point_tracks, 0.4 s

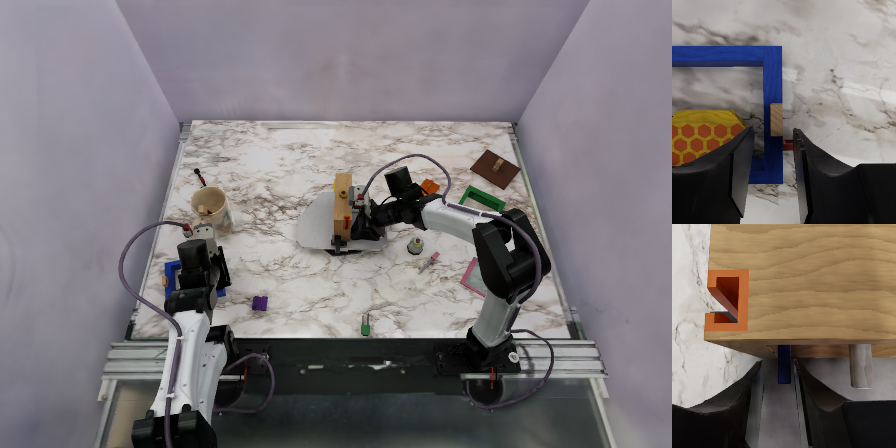R 49 20 1004, -86 25 45, 2 -87 50, 25. L -308 125 956, -18 -25 95, 97 -21 12, 31. Camera 951, 1 -50 -87
0: (395.3, 220.2, 0.950)
1: (354.2, 238.7, 0.993)
2: (354.0, 224.2, 1.016)
10: (209.4, 292.5, 0.841)
11: (226.3, 270.4, 0.959)
12: (206.2, 274.9, 0.952)

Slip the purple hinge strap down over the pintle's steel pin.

0: (417.0, 213.4, 0.908)
1: (373.1, 234.7, 0.949)
2: (372.5, 215.9, 0.977)
10: (209.4, 292.5, 0.841)
11: (226.5, 270.4, 0.959)
12: (206.1, 275.0, 0.952)
